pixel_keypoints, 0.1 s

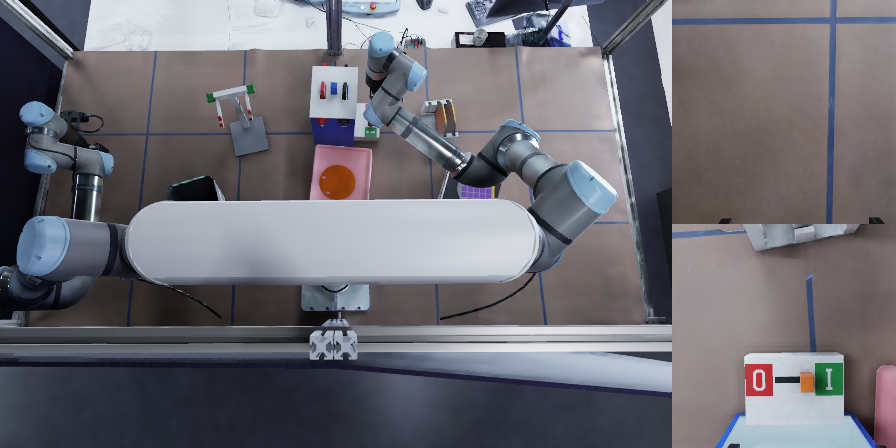R 137 -465 1508, 0 22 98, -6 97 -22, 88. L -865 -230 1465, -2 28 96, 100 -1 2, 88. Camera 1607, -1 -21 -98

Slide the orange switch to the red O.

R541299537538306534537343534
